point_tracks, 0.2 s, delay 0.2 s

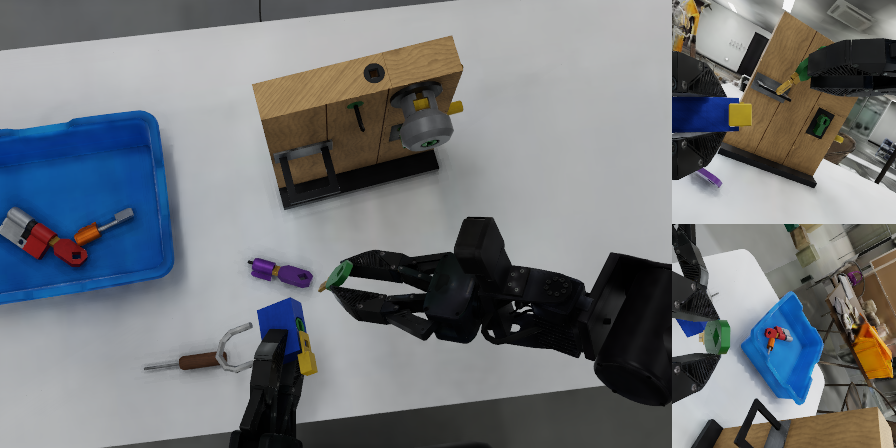R 14 67 969, -87 -9 48, 36 -79 50, 30. L -65 147 1038, 14 -94 30, 46 33 83, 28. Camera 1178, 0 -22 -98
0: (444.4, 295.9, 0.911)
1: (340.1, 299.7, 0.956)
2: (355.3, 264.6, 0.981)
10: (267.7, 441.0, 1.002)
11: (293.6, 346.4, 1.058)
12: (274.0, 338.2, 1.018)

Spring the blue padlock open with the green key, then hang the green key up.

0: (438.7, 279.1, 0.878)
1: (349.5, 255.5, 0.952)
2: (360.1, 243.2, 0.961)
10: (278.2, 430.4, 0.995)
11: (293.6, 334.5, 1.047)
12: (289.8, 330.3, 1.029)
